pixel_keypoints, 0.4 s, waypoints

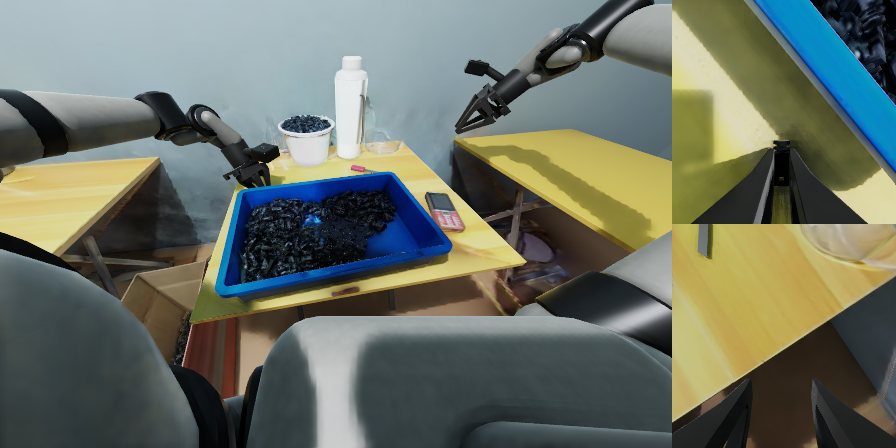R 337 -263 509, -52 42 74, 40 -65 65, 37. L -176 -74 486, 42 77 48, -46 64 -62, 9. Base. Camera 806, 0 -70 -71

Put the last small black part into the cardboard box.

R678291500624362495623350505 L388371443418447453425441443 B500500500
